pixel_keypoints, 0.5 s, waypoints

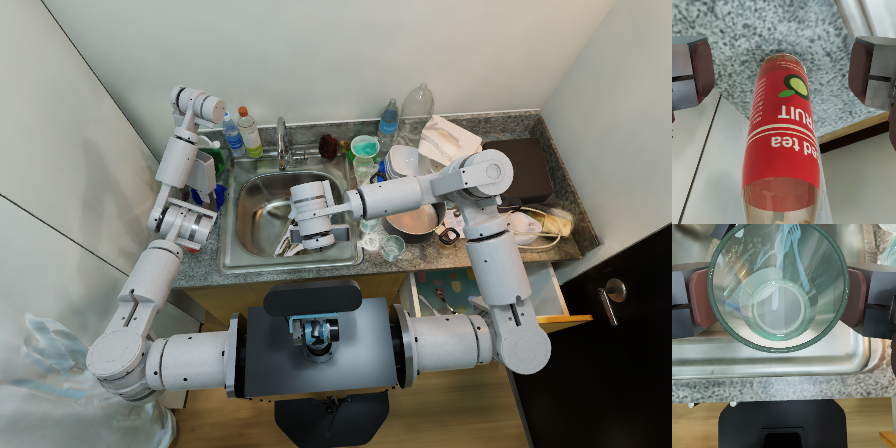R -47 18 1172, -2 -4 100, 100 -1 2, 67. L -486 -23 1262, -17 70 70, 87 44 -24, 102. Camera 1571, 0 -46 -89

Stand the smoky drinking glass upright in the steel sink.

R468466556452476539471462554 L360452500376501501352480499
